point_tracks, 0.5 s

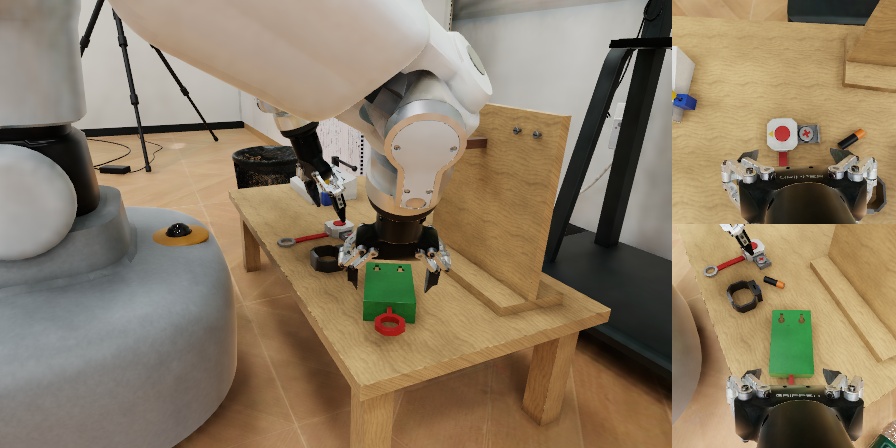R 72 82 571, 3 62 78, 100 4 -7, 85. L -9 -20 842, 30 82 49, 48 32 -82, 100. Camera 559, 0 -93 -36
0: (398.2, 230.7, 0.477)
1: (350.7, 284.5, 0.575)
2: (431.6, 288.6, 0.568)
10: (311.4, 158.0, 0.783)
11: (347.2, 223.3, 0.793)
12: (317.6, 204.7, 0.891)

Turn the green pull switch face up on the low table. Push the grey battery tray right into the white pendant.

0: (395.3, 241.8, 0.525)
1: (355.5, 289.9, 0.622)
2: (423.7, 293.7, 0.615)
10: (325.7, 179.4, 0.809)
11: (359.0, 241.4, 0.824)
12: (330.5, 222.7, 0.914)
